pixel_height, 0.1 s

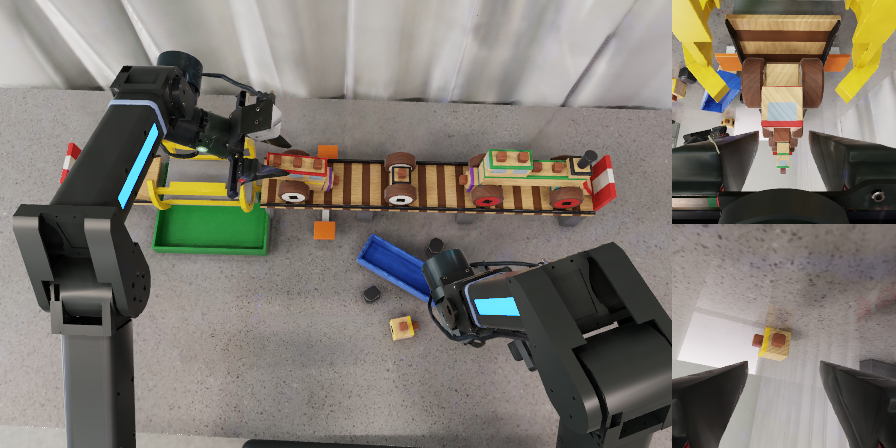R 302 785 127, 75 64 15, -30 14 94, 57. L -90 689 349, 79 62 -2, 2 0 100, 46. Camera 845, -1 94 33, 100 1 0

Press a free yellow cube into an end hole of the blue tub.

R517310071489481508501 L283159156500500500501
